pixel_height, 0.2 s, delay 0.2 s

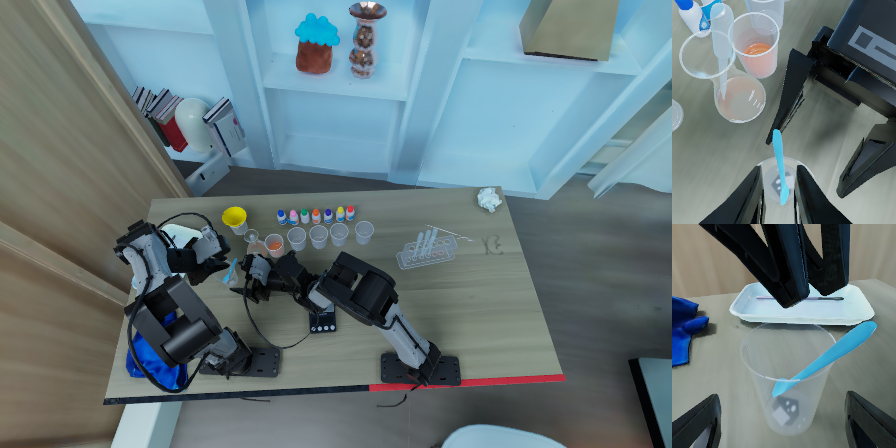R -257 927 325, -97 20 16, 16 1 99, 71. L -286 861 342, 57 77 28, 45 -1 -89, 20. Camera 987, 1 88 47, 100 -1 0

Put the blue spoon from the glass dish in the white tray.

R239277060500500500501 L228262113499498500501
